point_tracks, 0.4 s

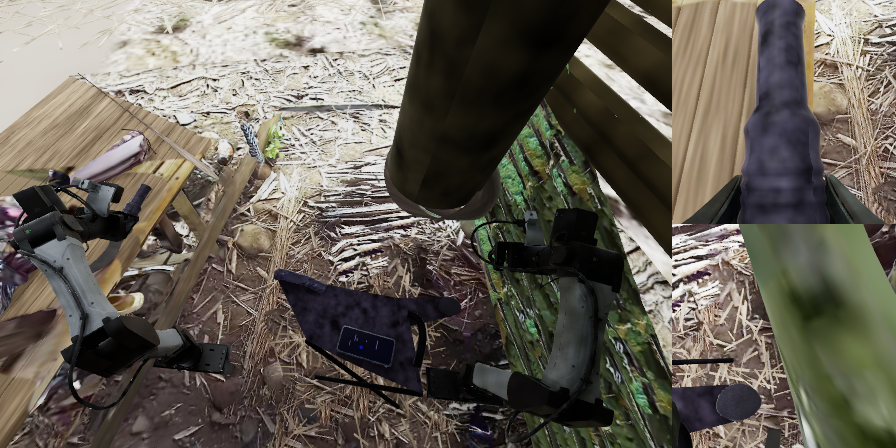R 437 82 751, 0 6 100, 100 8 -1, 98. L -544 -17 783, 6 -22 97, 98 20 -2, 40. Camera 1378, 2 -52 -85
0: (544.9, 259.8, 0.632)
1: (487.9, 255.2, 0.752)
2: (535.4, 259.1, 0.751)
10: (86.1, 228.3, 0.666)
11: (137.4, 219.8, 0.782)
12: (115.2, 215.3, 0.783)

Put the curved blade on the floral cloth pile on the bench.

0: (544.9, 259.8, 0.632)
1: (487.9, 255.2, 0.752)
2: (535.4, 259.0, 0.751)
10: (59.8, 234.3, 0.672)
11: (107.1, 224.5, 0.790)
12: (99.7, 223.1, 0.790)
